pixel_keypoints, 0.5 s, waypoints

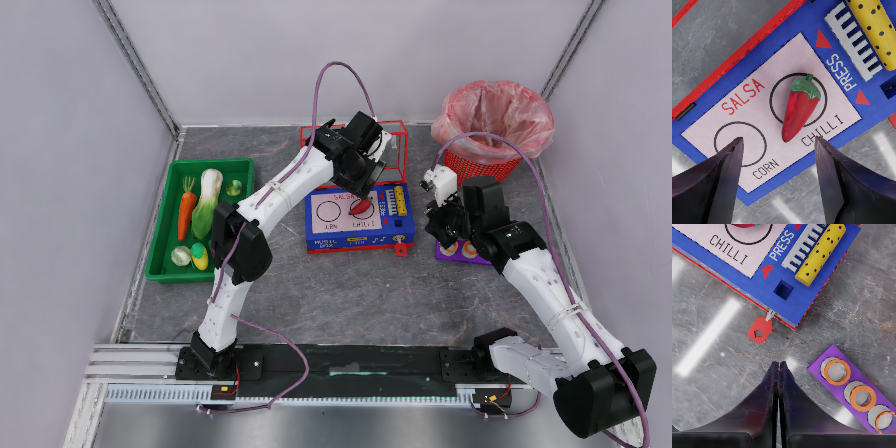R 207 4 864, -46 -20 87, 79 -55 29, 0. L 47 -84 950, 29 10 95, 81 51 -30, 54. Camera 949, -3 -49 -87

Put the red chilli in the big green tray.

R633522500 L512443519540470512514444517
